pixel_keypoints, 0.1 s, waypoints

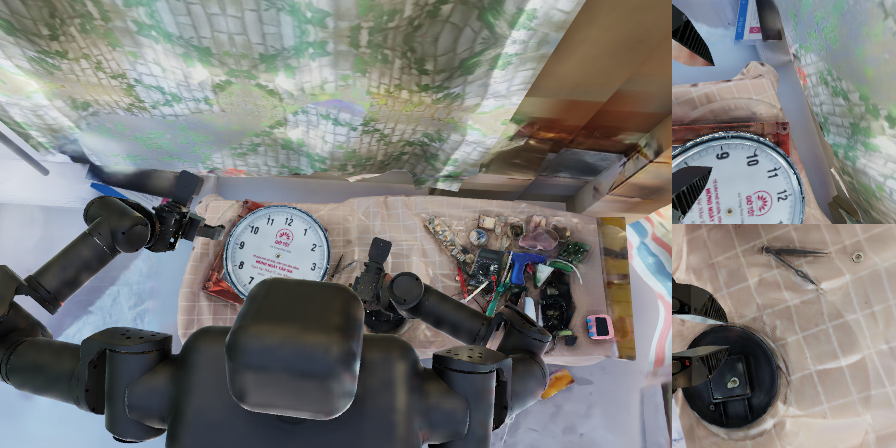R 77 207 1381, -1 33 95, 95 29 -9, 24. L -329 -7 1312, 16 -6 99, 91 39 -13, 94. Camera 1420, 1 -32 -95

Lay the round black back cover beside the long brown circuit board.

R531603500521613500534620500 L349502501390511500352485501
